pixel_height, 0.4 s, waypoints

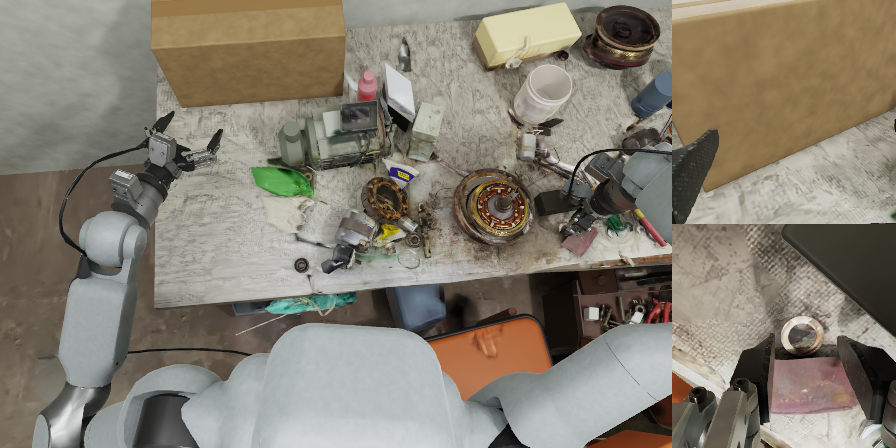R 533 1071 336, 0 100 0, 64 0 77, 42. L -259 911 502, 35 26 90, 93 0 -37, 100. Camera 1093, 1 95 30, 100 -2 0

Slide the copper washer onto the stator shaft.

R567229009500500500499
